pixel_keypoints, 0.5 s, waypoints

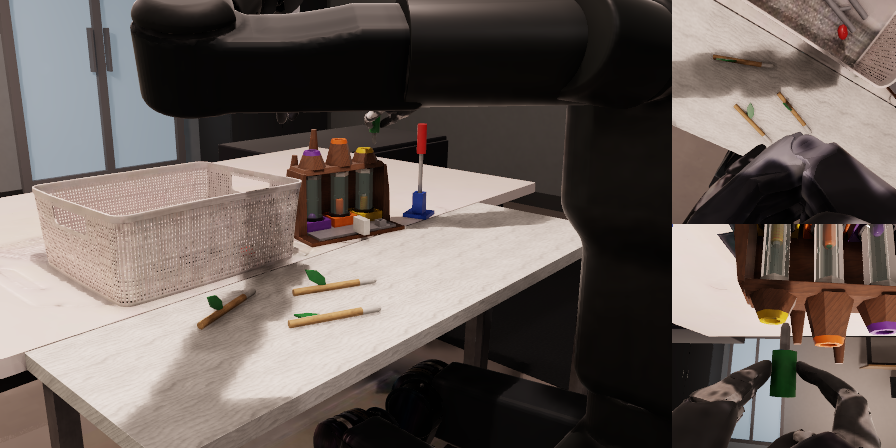R 71 -176 1174, -42 40 81, -83 20 -53, 17, tips 7 97 169, 8 139 178, -12 101 122, -23 102 122, -37 101 124. L -64 -144 875, 4 96 26, 26 -26 93, 27, tips 29 108 163, 31 160 168, 30 111 106, 50 114 101, 65 118 97. Camera 357, 0 -96 -28

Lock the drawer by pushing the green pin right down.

R579395527549443521540445528t500500500i500500500 L447200500459337503446343496t500500500i500500500
